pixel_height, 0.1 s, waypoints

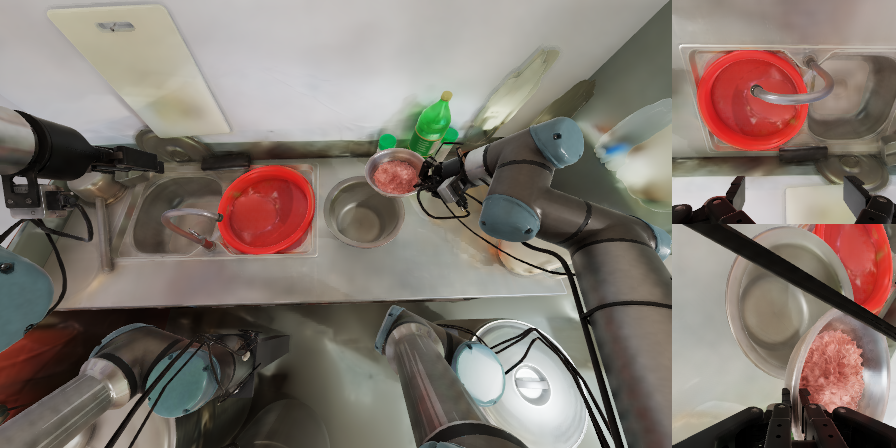R 239 529 353, -33 88 33, -62 -47 63, 10. L -376 346 270, -2 88 48, -100 0 -3, 87. Camera 776, 0 91 41, 100 0 0

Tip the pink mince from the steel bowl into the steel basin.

R396188291496477495490
